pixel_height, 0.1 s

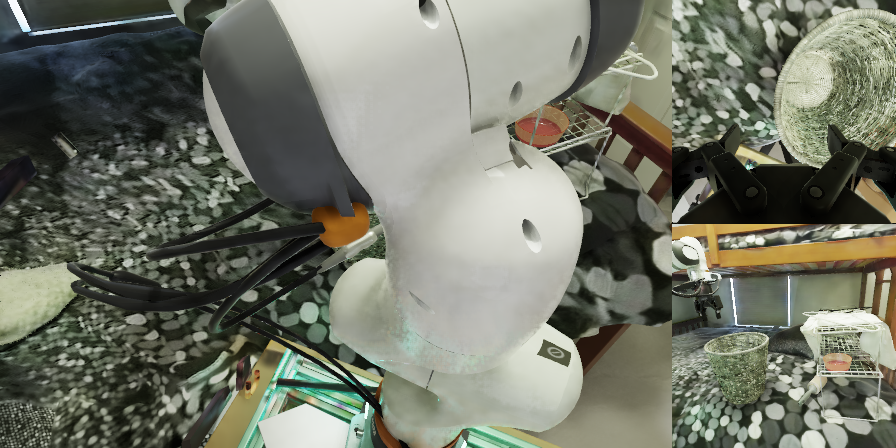R -59 471 684, 17 99 3, 97 -17 16, 88. Camera 857, 0 74 67, 100 0 0

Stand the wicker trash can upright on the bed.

R302112390500500501499
